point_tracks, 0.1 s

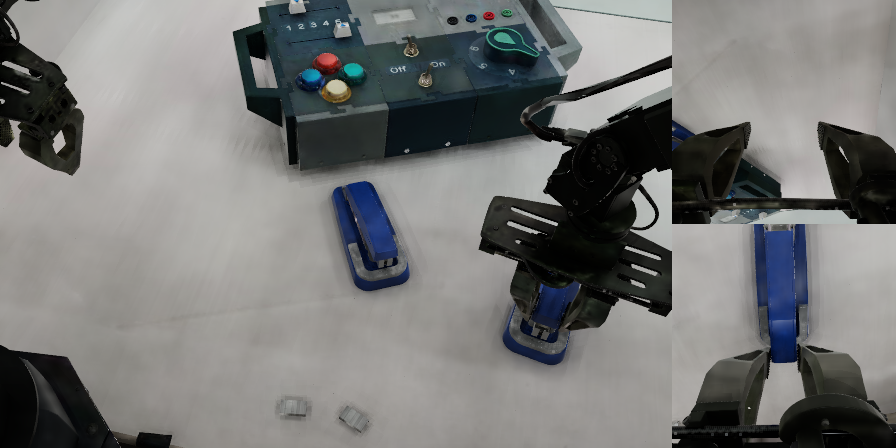R 188 80 578, 2 60 80, 90 35 -28, 23. L -258 -65 557, 7 46 88, -90 -36 25, 68. Camera 567, 0 -61 -80
0: (587.3, 234.7, 0.482)
1: (524.1, 305.2, 0.584)
2: (572.2, 324.0, 0.572)
10: (-47.2, 50.3, 0.451)
11: (-4.2, 131.5, 0.568)
12: (75.7, 165.2, 0.546)

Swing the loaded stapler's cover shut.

0: (580.9, 237.6, 0.483)
1: (518.9, 307.0, 0.585)
2: (563.3, 324.6, 0.574)
10: (-47.1, 50.6, 0.451)
11: (-4.1, 131.8, 0.568)
12: (75.7, 165.6, 0.546)
